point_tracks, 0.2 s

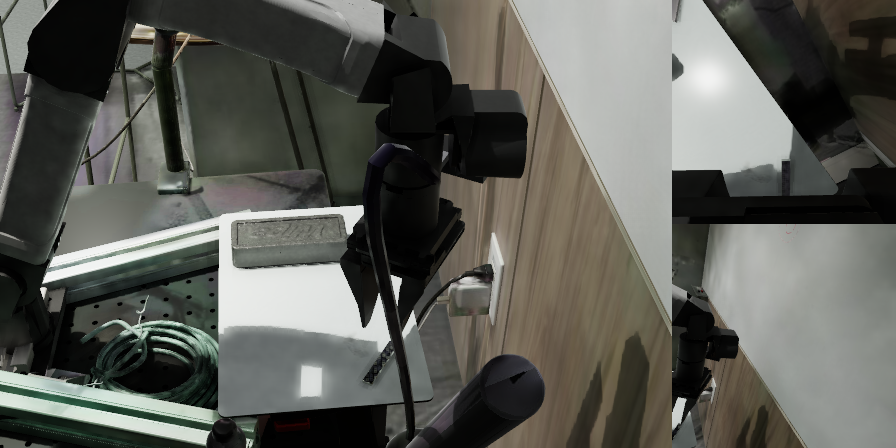R 43 90 786, 2 78 63, 88 29 -38, 30. Camera 674, 0 -78 -63
0: (385.1, 220.1, 0.711)
1: (358.4, 312.0, 0.796)
2: (407.4, 330.0, 0.777)

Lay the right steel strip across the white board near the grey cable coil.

0: (388.3, 235.7, 0.713)
1: (356.5, 324.9, 0.798)
2: (405.2, 344.1, 0.780)
